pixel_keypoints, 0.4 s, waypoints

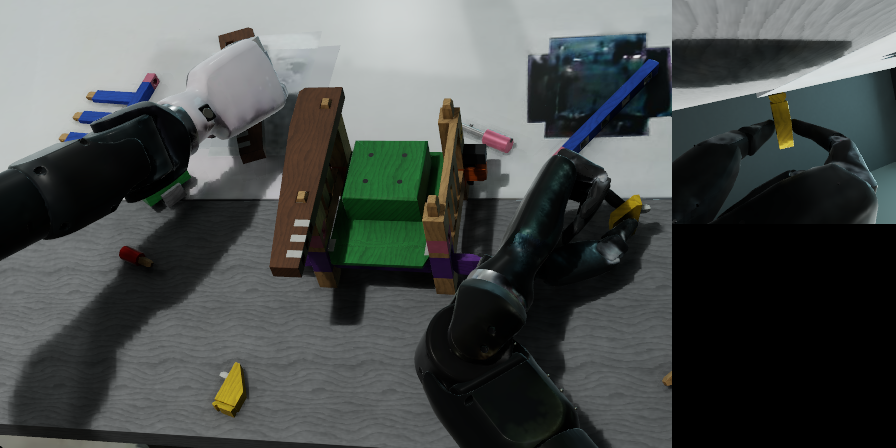R 259 -9 824, 97 -6 24, -16 -88 44, 12, tips 3 93 172, 5 130 183, -7 91 119, -28 92 121, -46 95 119. L -100 -135 1016, -14 -2 99, 90 -41 11, 36, tips 14 100 165, 16 160 170, 22 103 108, 41 105 108, 58 110 105. Camera 720, -19 -61 -77

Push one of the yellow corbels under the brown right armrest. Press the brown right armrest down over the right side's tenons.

R675473478793493501787463494 L410241428418267435400277440i500500500
